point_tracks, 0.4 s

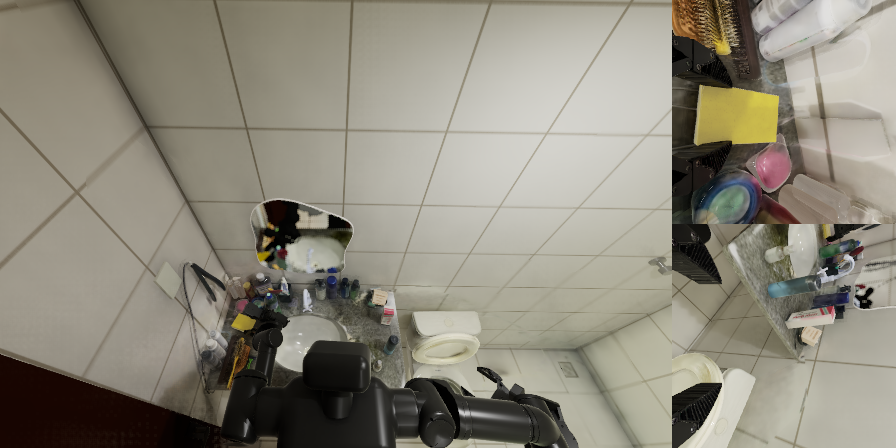R 528 615 1055, -56 -23 80, 79 -45 42, 105. L -419 493 1274, -68 36 64, 25 -71 66, 62. Camera 1309, 1 -68 -73
0: (498.1, 398.9, 0.959)
1: (457.6, 387.3, 1.028)
2: (475.5, 365.9, 1.081)
10: (262.5, 322.2, 1.198)
11: (253.9, 317.1, 1.301)
12: (246.1, 333.3, 1.247)

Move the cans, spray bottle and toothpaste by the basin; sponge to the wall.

0: (498.0, 398.9, 0.959)
1: (457.6, 387.3, 1.028)
2: (475.5, 365.8, 1.081)
10: (262.4, 322.8, 1.206)
11: (252.0, 321.5, 1.296)
12: (248.0, 329.8, 1.268)
